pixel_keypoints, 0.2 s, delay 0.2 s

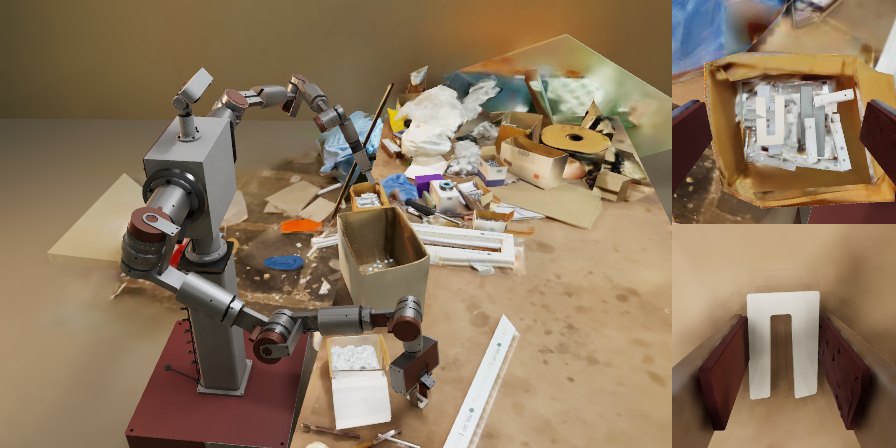R 225 472 1607, 15 89 44, -69 41 -59, 34. L 131 -188 2299, 39 72 57, 16 56 -81, 76. Camera 1311, 0 -83 -56

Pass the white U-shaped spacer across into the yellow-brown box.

R573690487580739481575746494 L522393501536439499530419503
